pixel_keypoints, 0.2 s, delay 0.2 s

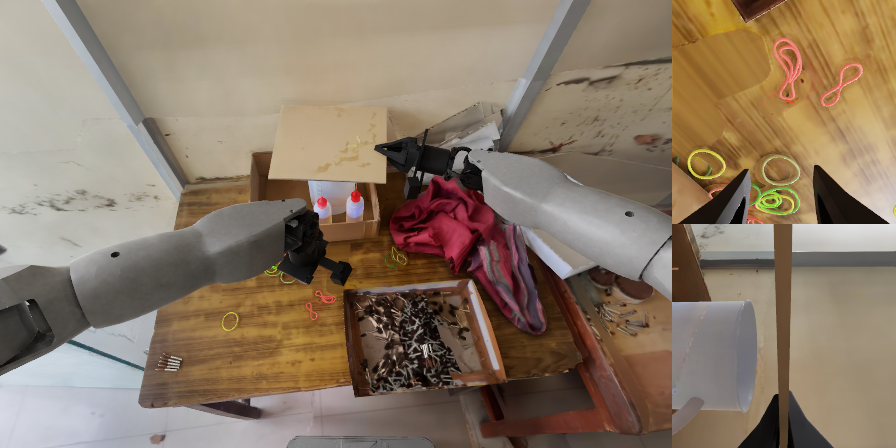R 97 -164 727, -95 -24 18, -2 -55 -83, 4. L -67 113 763, 1 55 83, -46 74 -49, 38. Base. Head 0 57. Camera 783, -2 -55 -83

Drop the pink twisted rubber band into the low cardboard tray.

R595420533542408530543399538 L468544502466600498479564504 B500500500
